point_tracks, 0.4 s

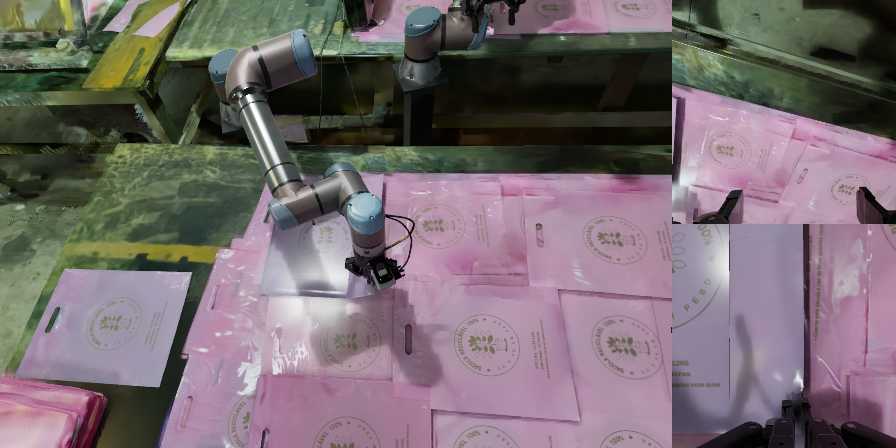R 94 142 1227, 11 56 82, 99 4 -15, 8. L 393 -485 1177, 19 86 47, 98 -22 2, 87. Camera 1162, -11 -56 -82
0: (370.1, 255.3, 1.128)
1: (366.8, 278.2, 1.229)
2: (377.7, 278.8, 1.225)
10: (492.5, -24.2, 1.120)
11: (514.9, 24.7, 1.178)
12: (473.1, 33.9, 1.176)

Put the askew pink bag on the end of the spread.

0: (379.6, 266.8, 1.143)
1: (377.2, 288.7, 1.244)
2: (384.9, 289.2, 1.240)
